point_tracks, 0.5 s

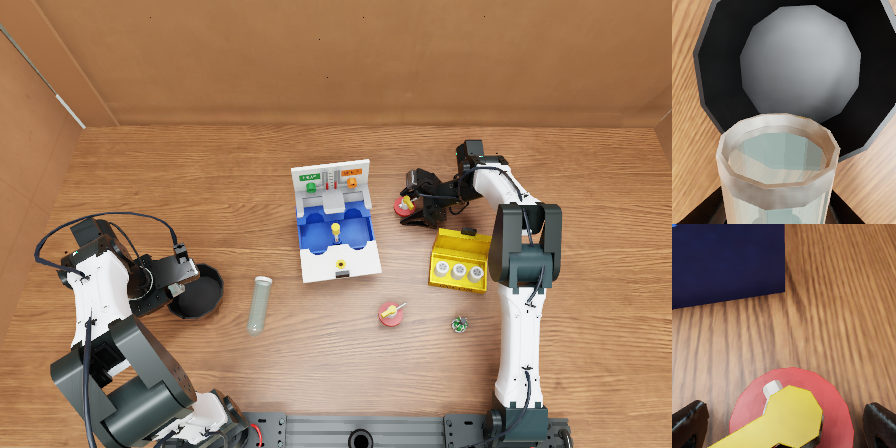R 171 -42 1033, -79 24 56, 6 -88 47, 78. L -349 138 854, 6 32 95, 49 82 -30, 39. Camera 923, -1 -46 -89
0: (453.0, 192.8, 0.965)
1: (406.7, 224.6, 1.010)
2: (406.1, 189.8, 1.056)
10: (132.1, 281.5, 0.741)
11: (167.9, 305.6, 0.846)
12: (157.3, 280.2, 0.863)

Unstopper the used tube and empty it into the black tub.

0: (468.3, 177.8, 0.911)
1: (418.5, 211.7, 0.957)
2: (417.6, 175.3, 1.001)
10: (151.9, 265.1, 0.751)
11: (161.0, 299.6, 0.843)
12: (154.6, 277.9, 0.860)
